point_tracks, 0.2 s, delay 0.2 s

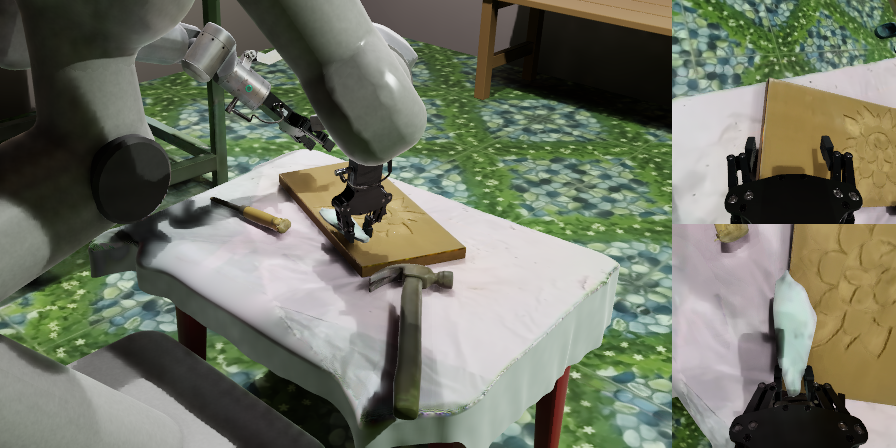R 34 8 1242, -7 82 57, 87 -23 43, 23. L -34 -147 1492, 71 55 44, 47 11 -88, 69. Camera 657, 1 -88 -48
0: (366.1, 161.2, 1.173)
1: (346.4, 232.9, 1.233)
2: (370.9, 226.3, 1.251)
10: (267.8, 102.4, 1.438)
11: (328.5, 143.6, 1.452)
12: (306.5, 142.4, 1.531)

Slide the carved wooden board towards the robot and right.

0: (369.8, 153.5, 1.197)
1: (352.6, 222.4, 1.261)
2: (374.6, 218.6, 1.273)
10: (244.8, 80.3, 1.447)
11: (305.5, 121.2, 1.463)
12: (284.6, 120.7, 1.541)
